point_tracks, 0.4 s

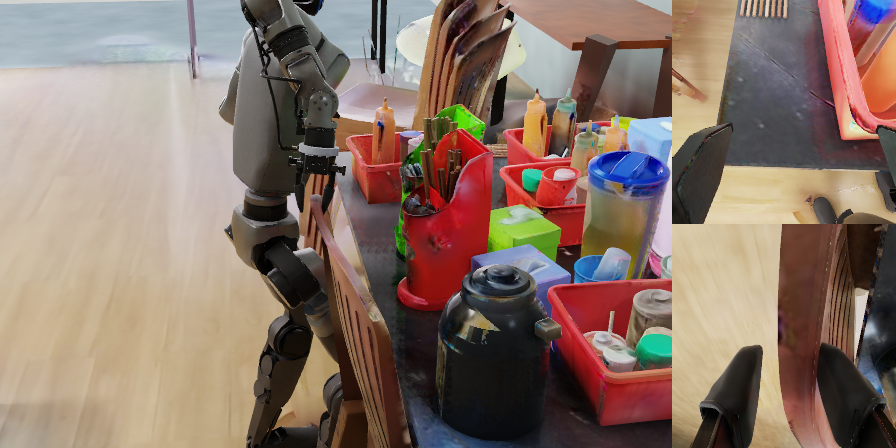R -38 -24 1349, -11 97 22, 99 11 0, 29. L -6 -272 1995, 79 52 33, 12 38 -92, 82. Camera 756, 0 -90 -43
0: (320.0, 135.4, 1.323)
1: (297.2, 207.6, 1.349)
2: (327.3, 211.0, 1.349)
10: (293.2, 81.1, 1.956)
11: (336.3, 115.7, 1.948)
12: (331.2, 104.7, 2.041)

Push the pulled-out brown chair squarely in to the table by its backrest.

0: (334.8, 132.0, 1.334)
1: (319.4, 202.6, 1.371)
2: (331.4, 204.5, 1.369)
10: (293.2, 81.0, 1.956)
11: (336.3, 115.7, 1.948)
12: (331.2, 104.7, 2.041)
